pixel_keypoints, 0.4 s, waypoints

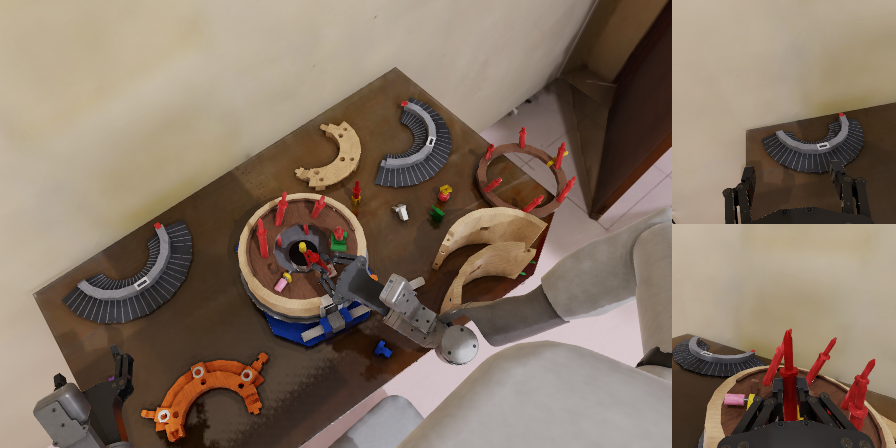R -27 64 801, -85 -51 13, 53 -83 20, 13. L -348 202 676, -50 -60 62, 86 -45 26, 72. Camera 901, 0 -48 -88

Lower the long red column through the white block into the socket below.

R548616519484568519490554516 L272825500289687501220740499
